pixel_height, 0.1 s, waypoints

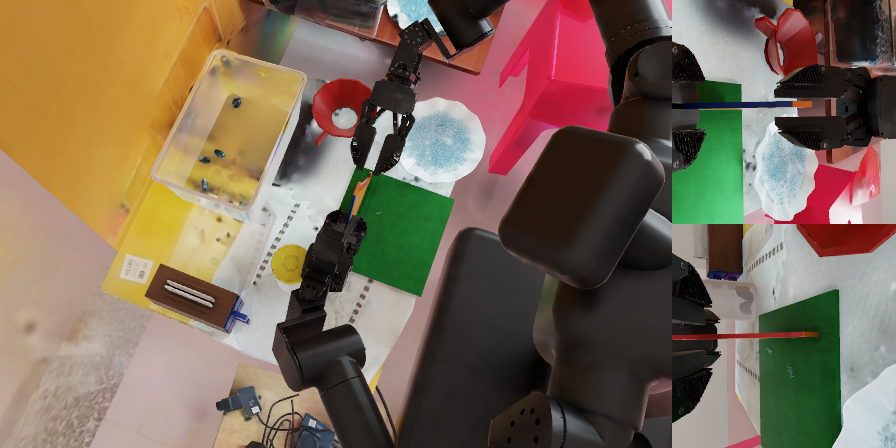R 65 1204 505, -32 49 -81, 93 -1 -37, 21. L 25 1223 403, 31 50 81, 93 1 -36, 4. Camera 1317, 0 95 31, 100 0 0

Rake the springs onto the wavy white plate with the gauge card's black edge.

R388157127485518492501 L349220094498500500496
